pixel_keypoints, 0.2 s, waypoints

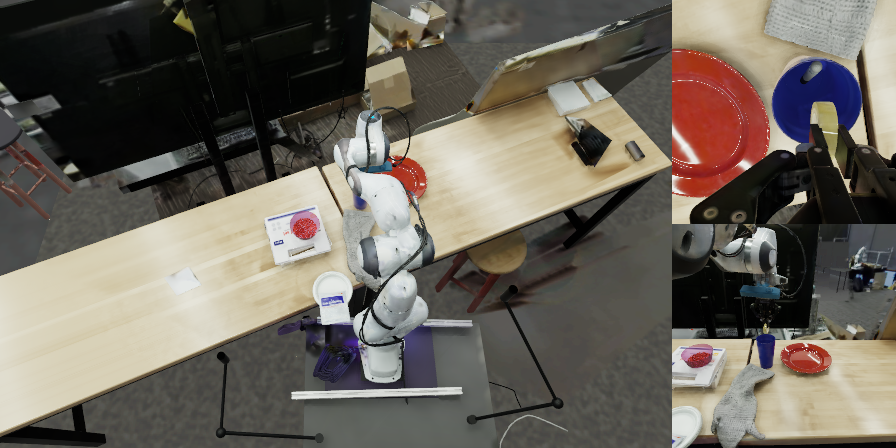R 108 -195 1759, -1 47 89, -99 11 -7, 14. Camera 1686, 1 -46 -89

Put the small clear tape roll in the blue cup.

R529402508529429508524429508
